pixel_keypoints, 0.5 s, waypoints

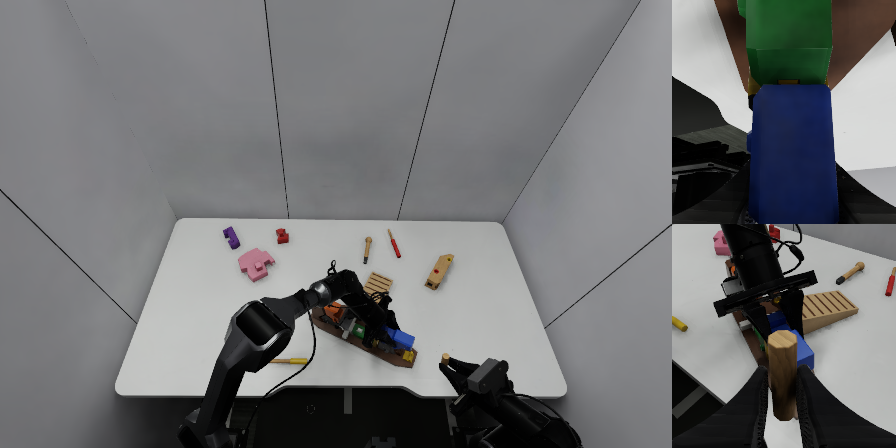R 239 301 735, -56 -28 78, 79 -46 41, 13. L 149 294 905, 62 69 36, 44 -69 57, 30. Camera 970, 2 -63 -77

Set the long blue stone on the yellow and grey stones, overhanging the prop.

R664768500608715504614707496 L528627508557664496554674515
